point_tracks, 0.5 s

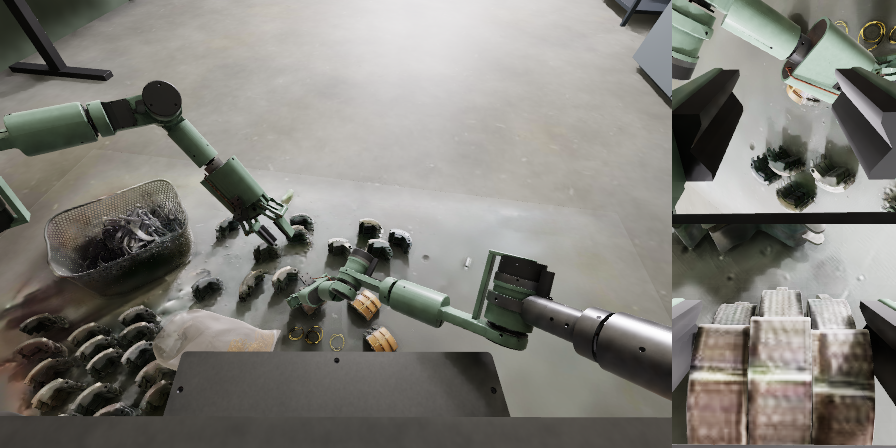R -97 206 988, -35 19 92, 79 -48 39, 68. L -127 27 719, 59 71 39, -78 36 52, 44. Base. Camera 928, 0 -64 -77
0: (315.8, 290.8, 0.878)
1: (292.6, 298.7, 0.971)
2: (316.2, 282.8, 1.006)
10: (242.1, 196.2, 0.673)
11: (269.9, 240.7, 0.736)
12: (289.5, 231.0, 0.702)
base: (0.000, 0.000, 0.000)

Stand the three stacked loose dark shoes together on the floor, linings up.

0: (315.0, 291.1, 0.879)
1: (293.7, 297.6, 0.974)
2: (313.6, 284.2, 1.004)
10: (242.1, 196.1, 0.673)
11: (269.7, 240.7, 0.736)
12: (289.8, 230.7, 0.702)
